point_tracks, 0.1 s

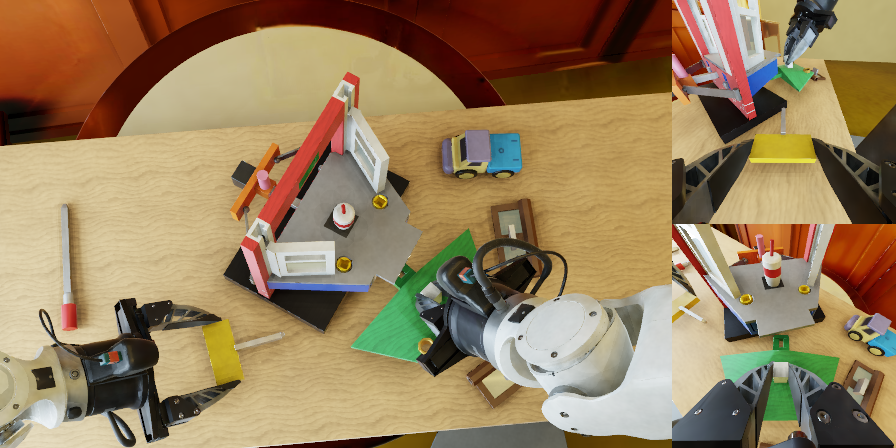R 106 79 941, -41 -16 90, 71 -68 20, 16. L -130 141 958, 82 -8 56, 28 92 -28, 68. Camera 1064, 0 -29 -96
0: (499.6, 327.2, 0.833)
1: (423.4, 309.6, 0.937)
2: (446.4, 286.2, 0.945)
10: (109.9, 373.5, 0.891)
11: (226.8, 393.0, 0.945)
12: (206.9, 315.7, 0.970)

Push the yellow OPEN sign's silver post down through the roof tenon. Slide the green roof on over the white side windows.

0: (501.2, 324.9, 0.830)
1: (429.7, 301.9, 0.936)
2: (442.6, 288.9, 0.940)
10: (109.1, 373.5, 0.888)
11: (221.8, 374.5, 0.948)
12: (211.1, 332.9, 0.961)
